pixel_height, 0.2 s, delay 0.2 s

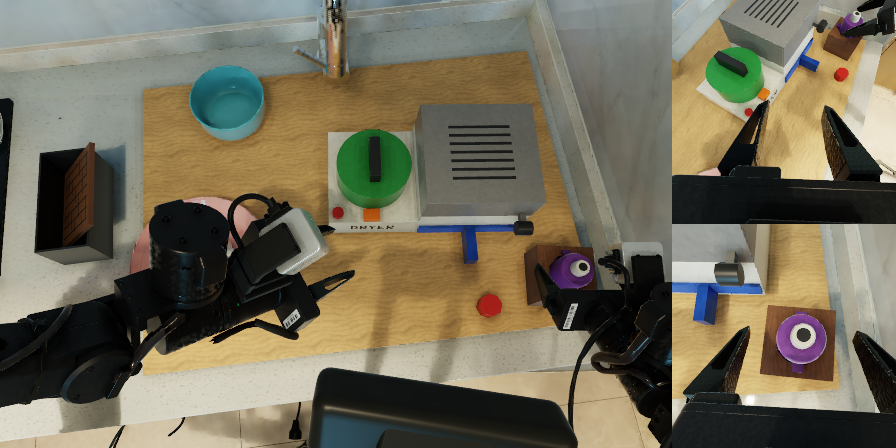R 311 612 123, -1 65 76, 100 0 1, 92. L -4 502 122, 76 49 42, 48 0 -88, 45. Camera 702, 0 95 30, 100 0 0

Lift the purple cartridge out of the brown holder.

R576271086501499499425 L362256199502522489548
